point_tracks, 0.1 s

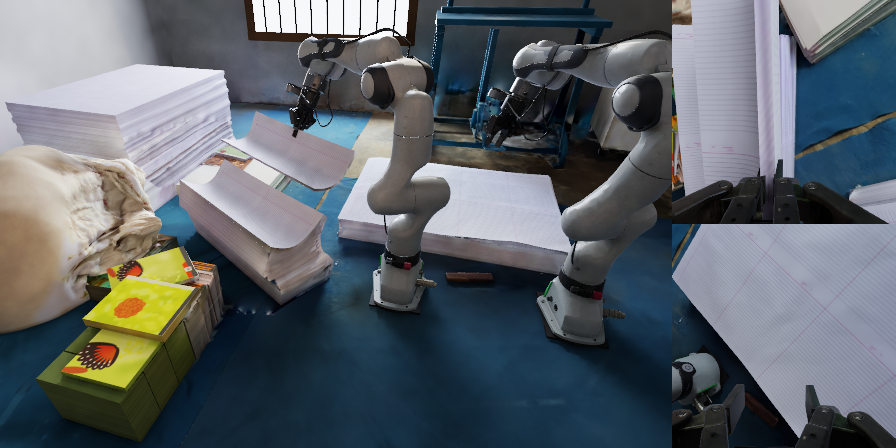R 572 -294 1425, -34 82 46, 83 3 56, 56. L -154 -349 1524, -36 91 20, 63 8 77, 8. Camera 938, -1 -83 -56
0: (510.9, 112.0, 1.370)
1: (486.6, 141.9, 1.404)
2: (499.3, 144.9, 1.447)
10: (307.0, 104.5, 1.500)
11: (298.9, 135.3, 1.534)
12: (293.9, 133.5, 1.513)

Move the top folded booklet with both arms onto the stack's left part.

0: (481.7, 106.7, 1.432)
1: (462.2, 135.4, 1.435)
2: (471.1, 140.2, 1.491)
10: (322.2, 100.8, 1.554)
11: (313.0, 130.4, 1.581)
12: (309.7, 128.9, 1.565)
